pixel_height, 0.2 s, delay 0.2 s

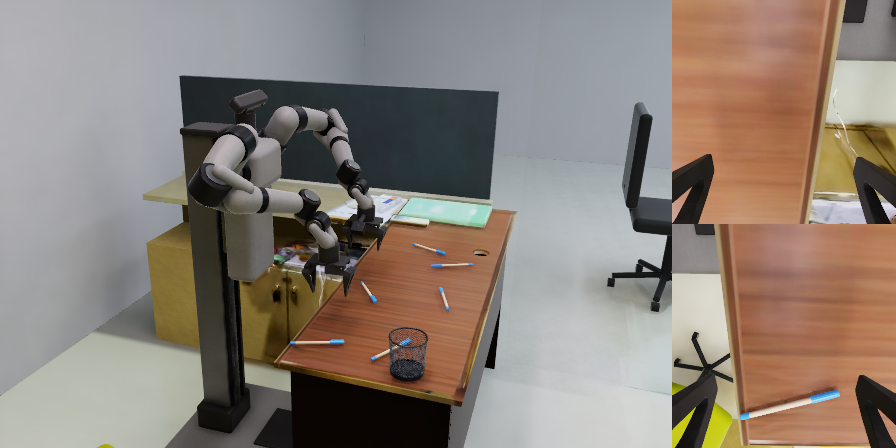R -17 758 1557, 2 100 0, 95 -2 -31, 90. L 92 768 1905, -3 100 1, -95 -3 31, 89. Base. Camera 857, 0 34 94, 100 0 0

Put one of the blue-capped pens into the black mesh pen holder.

R330290099500500500499 B519496500
